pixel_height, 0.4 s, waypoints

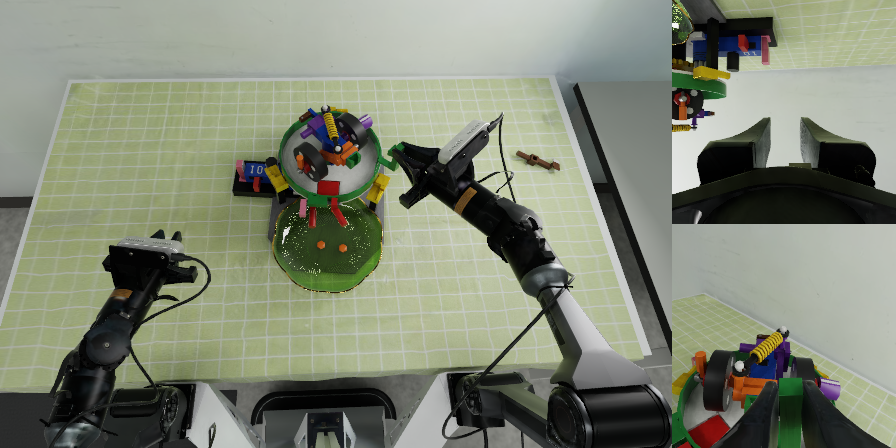R 132 567 389, -65 19 74, 73 -13 67, 12. L -269 650 258, 12 42 90, -99 0 13, 23. Camera 868, 3 91 41, 100 -3 0

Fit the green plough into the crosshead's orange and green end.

R402161277489501504488 L169239218500500500501
